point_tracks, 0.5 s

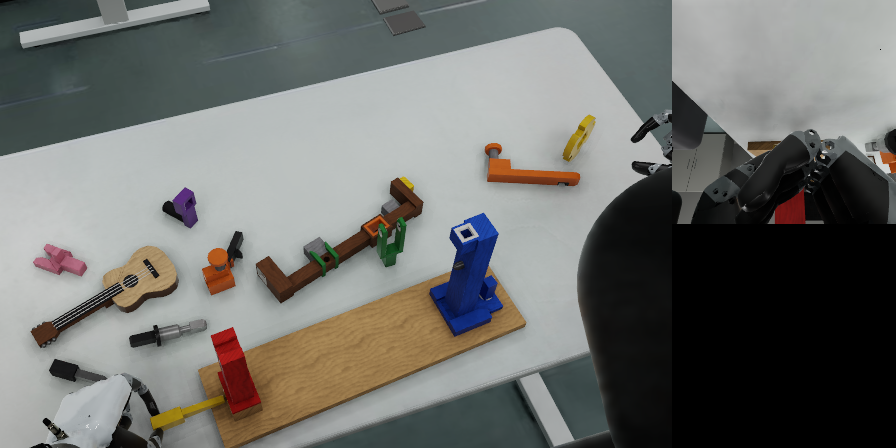R 357 -85 860, -98 -11 17, 17 -91 39, 29, tips -46 123 179, -51 174 197, -52 124 145, -72 130 134, -91 136 124. L -209 233 847, 68 21 70, -33 -77 55, 15, tips 52 116 185, 55 168 196, 55 125 144, 76 130 135, 96 133 126. Camera 858, 0 -58 -82
0: (744.3, 161.5, 0.840)
1: (635.8, 170.2, 0.851)
2: (636.0, 134.9, 0.870)
3: (-0.046, 0.123, 0.179)
4: (-0.051, 0.174, 0.197)
5: (-0.052, 0.124, 0.145)
6: (-0.072, 0.130, 0.134)
7: (-0.091, 0.136, 0.124)
10: (60.9, 420.8, 0.763)
11: (155.3, 408.9, 0.857)
12: (161.0, 436.0, 0.838)
13: (0.052, 0.116, 0.185)
14: (0.055, 0.168, 0.196)
15: (0.055, 0.125, 0.144)
16: (0.076, 0.130, 0.135)
17: (0.096, 0.133, 0.126)

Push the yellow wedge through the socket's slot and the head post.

0: (744.4, 161.4, 0.840)
1: (635.9, 171.5, 0.850)
2: (636.0, 133.5, 0.870)
3: (-0.046, 0.123, 0.178)
10: (73.0, 415.8, 0.766)
11: (167.3, 409.7, 0.855)
12: (170.7, 425.3, 0.844)
